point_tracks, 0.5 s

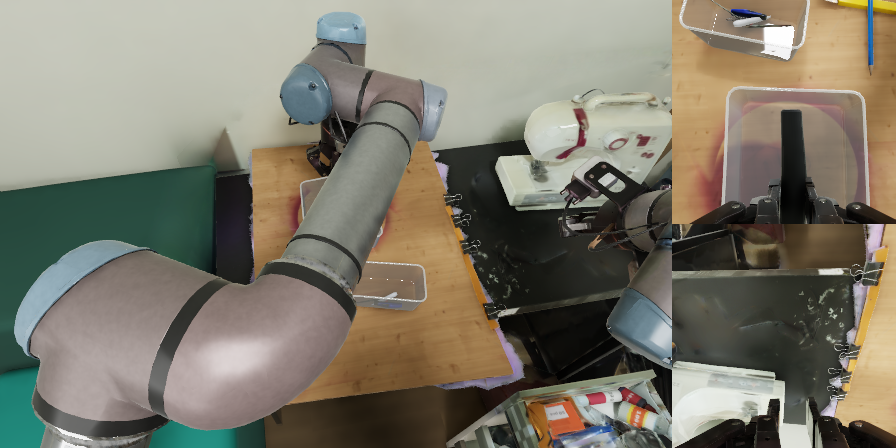R 393 -4 688, 1 -1 100, -99 15 1, 25. L 11 -84 855, 1 68 73, -99 10 -8, 21. Camera 785, 1 -58 -82
0: (625.0, 221.8, 0.568)
1: (588.9, 219.8, 0.687)
2: (561.8, 223.8, 0.688)
10: (341.4, 133.3, 0.767)
11: (331.3, 183.6, 0.853)
12: (351.4, 181.8, 0.856)

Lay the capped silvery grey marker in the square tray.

0: (625.1, 221.8, 0.568)
1: (589.0, 219.8, 0.687)
2: (561.9, 223.8, 0.688)
10: (340.6, 169.4, 0.834)
11: (336.1, 212.4, 0.921)
12: (345.1, 211.5, 0.922)
